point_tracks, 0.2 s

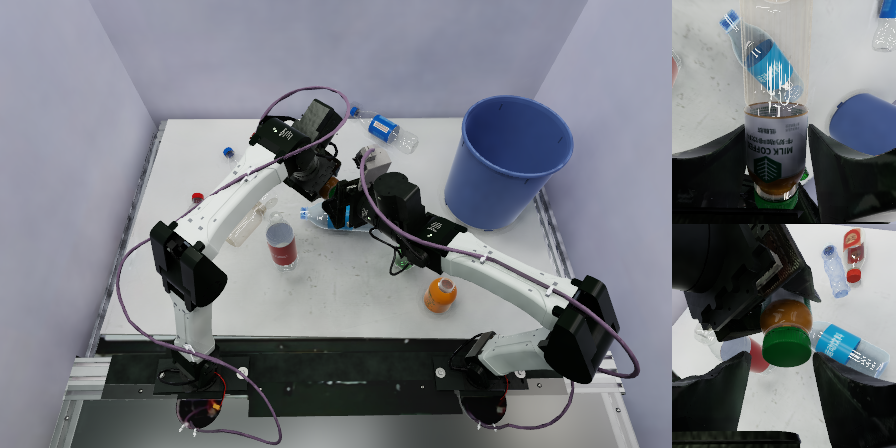R 5 -49 848, -61 -47 64, 79 -31 52, 61. L -28 -88 889, 5 4 100, 62 -78 0, 52. Camera 951, 0 -51 -86
0: (377.1, 227.6, 0.771)
1: (322.6, 206.0, 0.827)
2: (353.2, 195.0, 0.869)
10: (317.9, 175.3, 0.769)
11: (333.5, 171.1, 0.889)
12: (312.9, 196.9, 0.889)

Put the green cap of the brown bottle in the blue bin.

0: (376.6, 226.3, 0.770)
1: (322.3, 203.4, 0.825)
2: (353.2, 192.5, 0.867)
10: (317.9, 175.3, 0.769)
11: (327.7, 178.3, 0.889)
12: (318.7, 189.6, 0.889)
